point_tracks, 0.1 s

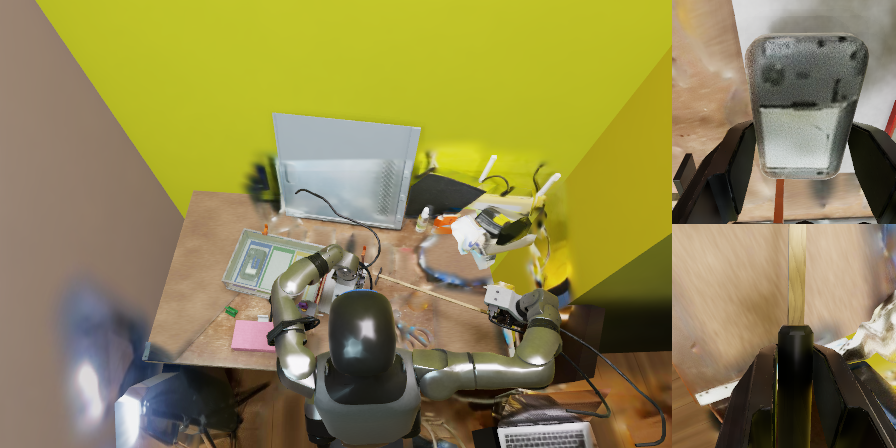R 430 245 1054, -21 41 89, 41 -79 46, 18. L 38 175 1169, 5 44 90, -95 -25 17, 54. Camera 1156, -2 -50 -87
0: (529.3, 307.3, 0.947)
1: (498.7, 324.1, 1.045)
2: (501.9, 311.1, 1.063)
10: (348.5, 270.2, 1.061)
11: (337.1, 280.8, 1.175)
12: (361.5, 287.7, 1.163)

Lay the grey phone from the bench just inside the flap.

0: (529.3, 307.3, 0.947)
1: (499.4, 321.0, 1.049)
2: (501.1, 314.2, 1.059)
10: (347.8, 269.2, 1.065)
11: (343.3, 281.5, 1.175)
12: (354.0, 284.5, 1.170)
